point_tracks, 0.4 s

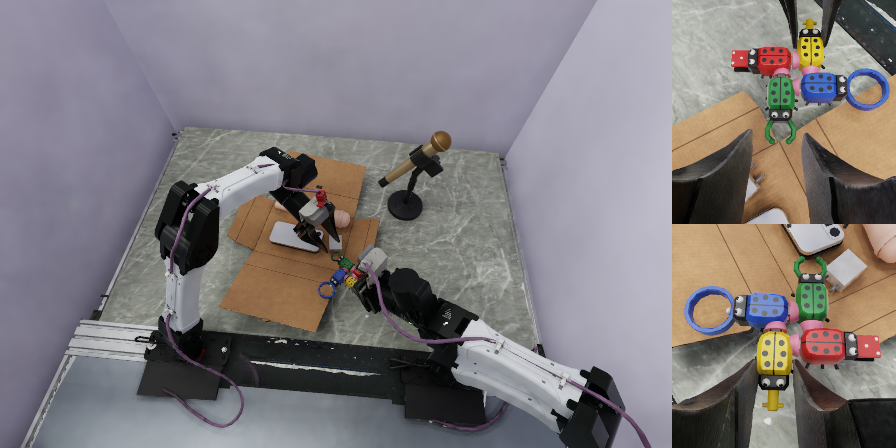R 51 144 853, -67 -30 68, 66 -66 36, 26. L -11 48 874, 70 71 4, -66 67 -34, 35. Camera 924, 2 -53 -85
0: (397.0, 307.5, 0.772)
1: (351.1, 291.7, 0.845)
2: (363.3, 277.8, 0.862)
10: (296.8, 208.5, 0.870)
11: (323.8, 251.5, 0.865)
12: (339.0, 235.9, 0.883)

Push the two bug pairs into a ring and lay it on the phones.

0: (397.1, 306.5, 0.770)
1: (354.1, 287.0, 0.847)
2: (359.4, 280.9, 0.854)
10: (274.2, 199.1, 0.905)
11: (305.4, 236.6, 0.903)
12: (317.5, 220.9, 0.927)
